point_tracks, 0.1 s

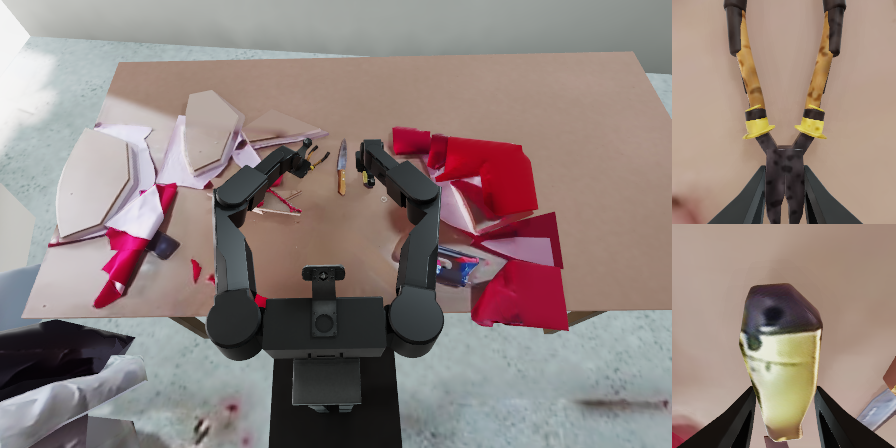R 121 -206 1425, 0 30 95, -100 1 -1, 42. L -130 -204 1448, 22 17 96, 83 48 -28, 25. Camera 1201, -2 -47 -88
0: (370.7, 155.0, 1.311)
1: (375.9, 170.0, 1.426)
2: (359.7, 170.2, 1.425)
10: (292.2, 161.3, 1.333)
11: (307.3, 173.9, 1.442)
12: (297.9, 168.8, 1.455)

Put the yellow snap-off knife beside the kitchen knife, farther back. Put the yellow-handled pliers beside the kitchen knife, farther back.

0: (369.0, 157.3, 1.319)
1: (369.3, 172.3, 1.433)
2: (364.1, 172.4, 1.433)
10: (294.5, 162.0, 1.337)
11: (306.6, 173.3, 1.450)
12: (302.4, 170.9, 1.455)
